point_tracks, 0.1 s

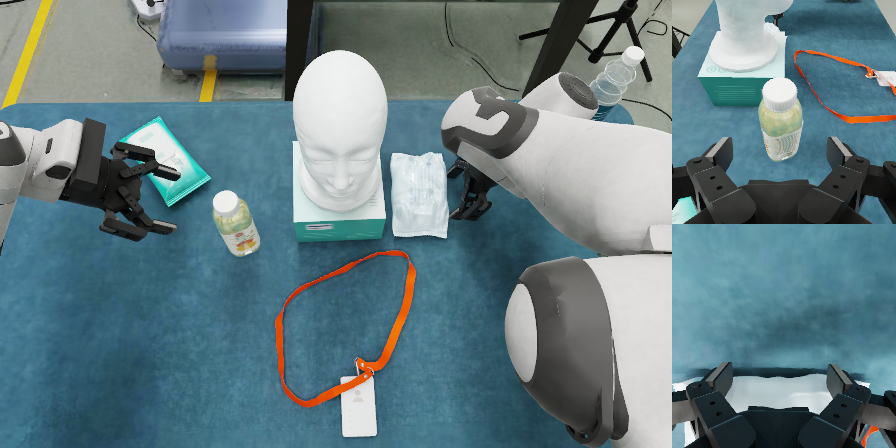R 230 -57 944, -31 38 87, -2 91 -41, 83. L -255 -35 754, 74 23 63, 6 91 -40, 83. Camera 861, 0 -40 -91
0: (489.5, 164.9, 0.840)
1: (451.3, 172.2, 0.965)
2: (455.6, 218.9, 0.923)
10: (90.9, 179.7, 0.679)
11: (170.1, 231.8, 0.733)
12: (174.9, 172.8, 0.775)

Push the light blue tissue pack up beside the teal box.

0: (482.0, 158.9, 0.847)
1: (444.3, 167.8, 0.971)
2: (451.0, 214.0, 0.929)
10: (90.9, 179.7, 0.678)
11: (170.1, 231.9, 0.733)
12: (174.9, 172.8, 0.775)
